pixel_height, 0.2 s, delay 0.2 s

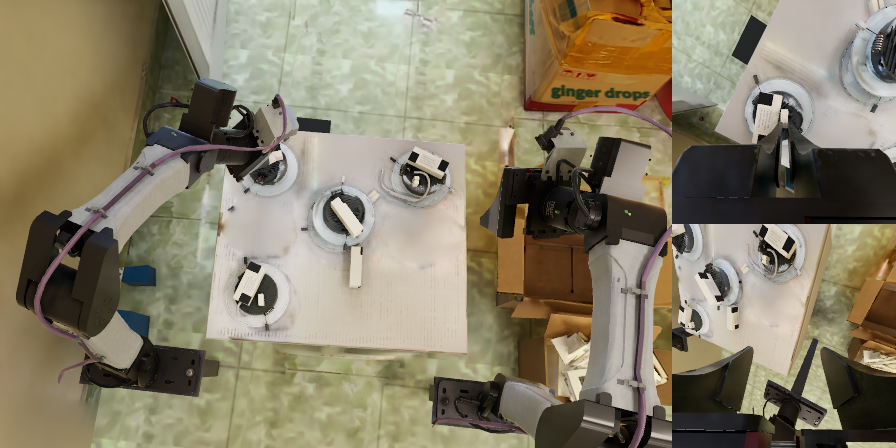R 275 847 233, -38 82 44, 92 35 14, 84. L -129 961 373, 59 76 28, 42 1 -91, 7. Camera 1037, 0 97 25, 100 0 0

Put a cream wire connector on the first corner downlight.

R510217190500500500499 L263168063496502502493
